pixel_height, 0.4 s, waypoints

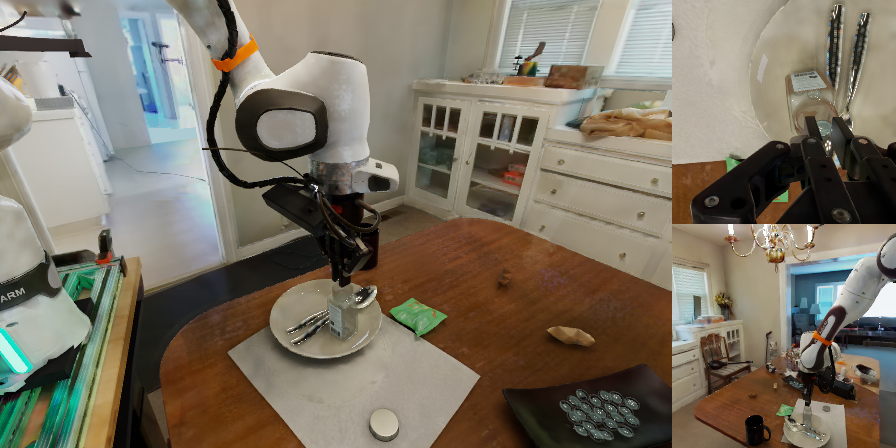R 3 345 471, 0 100 0, -62 0 79, 16. Camera 485, -1 46 89, 100 2 0

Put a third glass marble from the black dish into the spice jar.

R342277139500500500487
